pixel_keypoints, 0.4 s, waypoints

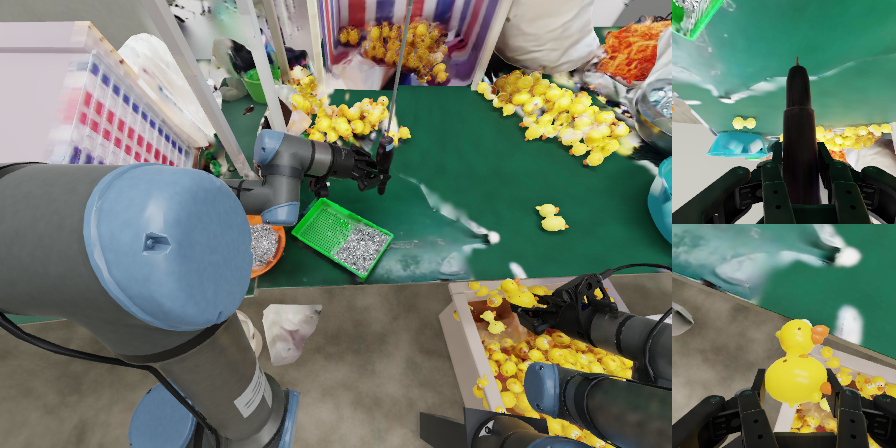R 446 187 695, -22 -1 97, 90 -39 20, 52. L 121 -132 751, 86 8 51, -22 -83 51, 33. Camera 760, -7 -50 -86

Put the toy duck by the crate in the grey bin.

R733666667687649649695641635 L508410501546419489548427511
